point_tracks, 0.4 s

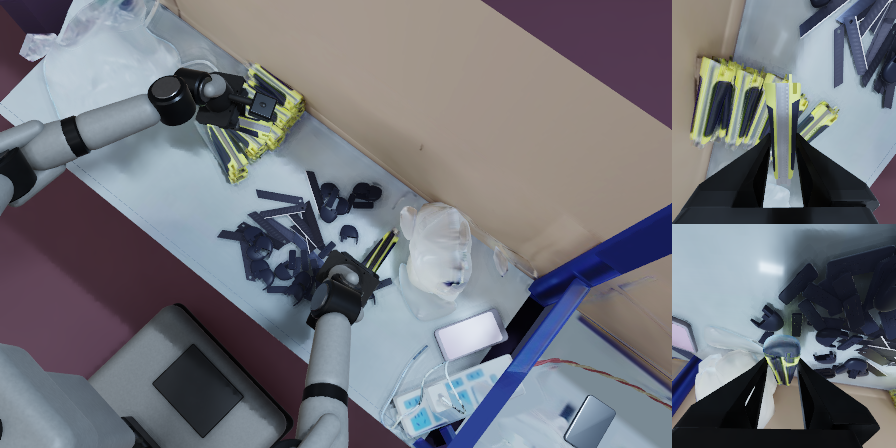R 48 98 1325, 34 -1 94, -78 -56 28, 36. L -191 -201 1362, 22 30 93, -30 93 -23, 30. Camera 1368, 0 -24 -97
0: (340.7, 281.5, 1.212)
1: (373.5, 284.9, 1.317)
2: (350.0, 267.7, 1.333)
10: (213.3, 90.6, 1.251)
11: (232.9, 131.6, 1.357)
12: (241.4, 108.7, 1.368)

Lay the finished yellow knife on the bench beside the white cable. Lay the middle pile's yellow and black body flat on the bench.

0: (337.9, 292.7, 1.206)
1: (364.2, 290.9, 1.316)
2: (356.1, 284.3, 1.322)
10: (203.4, 96.8, 1.251)
11: (225.5, 131.0, 1.360)
12: (229.4, 121.8, 1.365)
